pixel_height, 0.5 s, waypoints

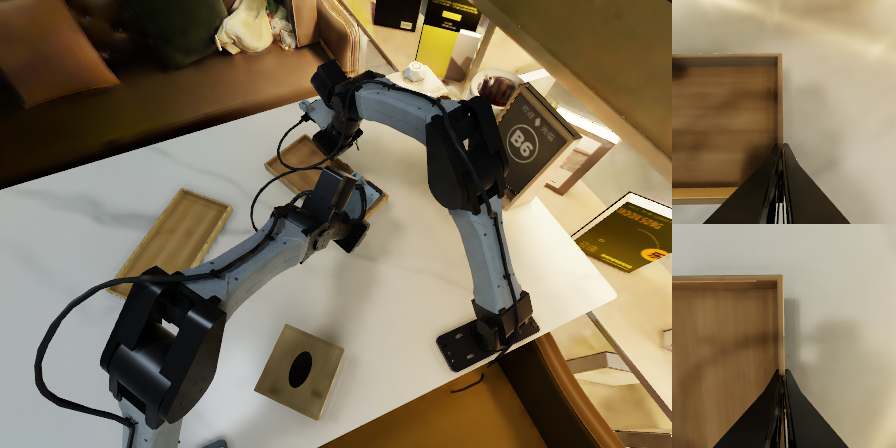R -16 659 560, -25 94 24, 69 0 72, 5. L 44 656 358, 44 78 44, 72 -2 -69, 5. Camera 710, 0 88 48, 100 0 0

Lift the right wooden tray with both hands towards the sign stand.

R329145077502502501495 L356220075502500501495
